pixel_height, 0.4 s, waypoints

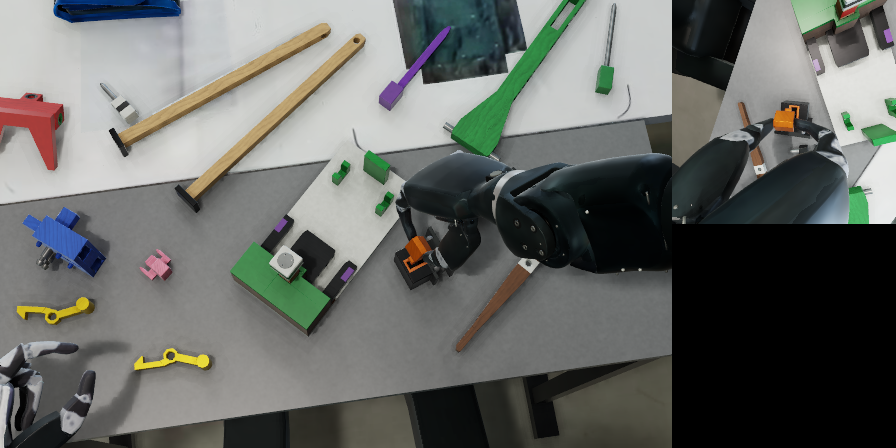R 86 917 236, -11 94 -33, -52 22 82, 20, tips 20 94 172, 21 134 189, 2 93 123, -16 98 125, -34 101 121. L -237 861 111, 83 7 56, -44 -54 72, 22, tips 12 93 169, 14 137 180, 20 94 118, 37 92 111, 53 94 119. Camera 1018, 0 96 27, 100 0 0

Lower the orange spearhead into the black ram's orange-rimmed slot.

R420247094500500499480t500500500i500500500r500500500 L081363157500500500504t500500500i500500500
